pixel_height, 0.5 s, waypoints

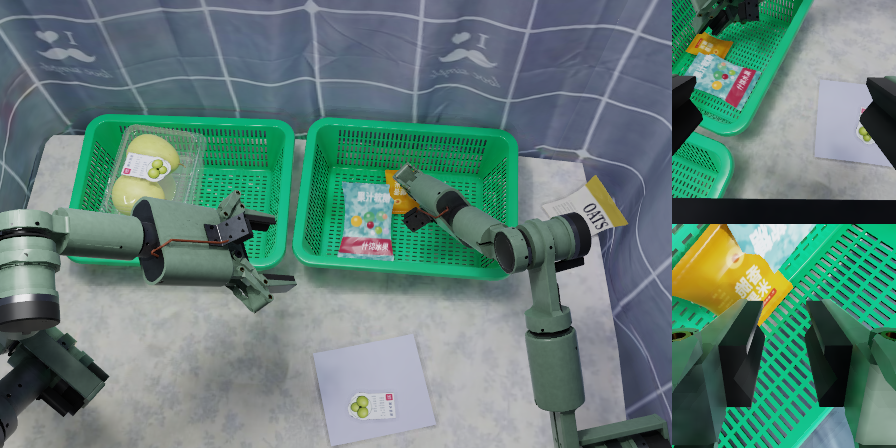R 117 1100 586, -29 70 65, -64 -64 42, 21. L -70 896 380, 68 70 22, 31 0 -95, 74. Camera 1180, 0 91 42, 100 0 0

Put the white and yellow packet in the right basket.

R415188097500501500517 L282254283500500500501
